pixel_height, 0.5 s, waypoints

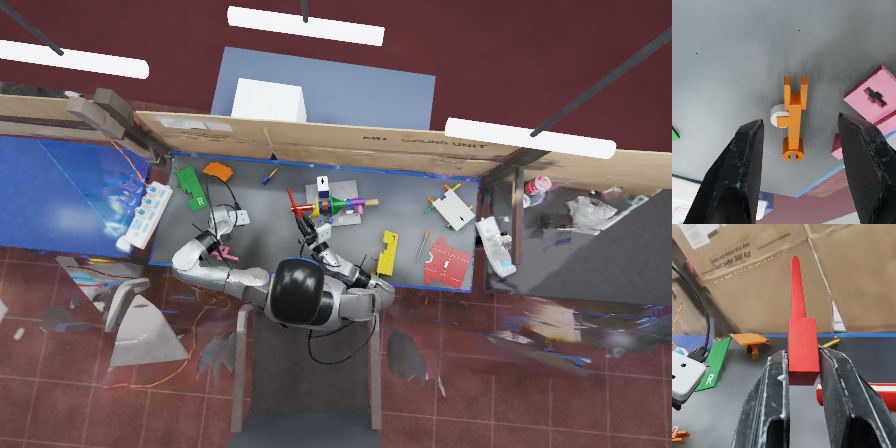R -110 1122 196, -54 0 84, 75 45 48, 14. L -385 1212 163, -28 95 -11, 34 -1 -94, 36. Camera 1270, 0 99 15, 100 0 0

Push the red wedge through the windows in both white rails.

R335227135484516487486 L220231058500500500499
